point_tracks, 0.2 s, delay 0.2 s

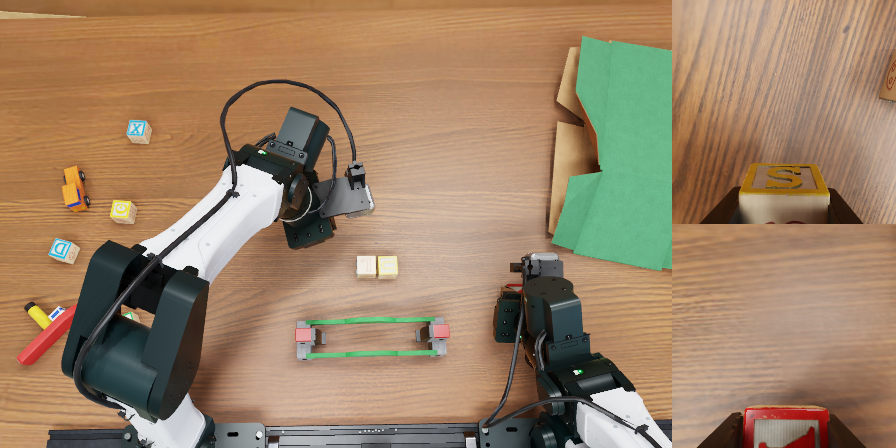R 277 108 865, 2 -34 94, 100 2 -2, 29. L -22 -1 866, 29 23 93, 25 92 -30, 29. Camera 882, -1 -33 -94
0: (541.5, 335.3, 0.752)
1: (500.2, 294.2, 0.865)
2: (532.5, 294.8, 0.864)
10: (293.8, 203.4, 0.755)
11: (326.0, 238.4, 0.859)
12: (318.1, 209.1, 0.874)

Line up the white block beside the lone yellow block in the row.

0: (541.6, 335.4, 0.752)
1: (505.9, 294.3, 0.865)
2: (527.1, 294.7, 0.865)
10: (311.2, 235.9, 0.731)
11: (342.7, 267.7, 0.833)
12: (342.5, 246.7, 0.843)
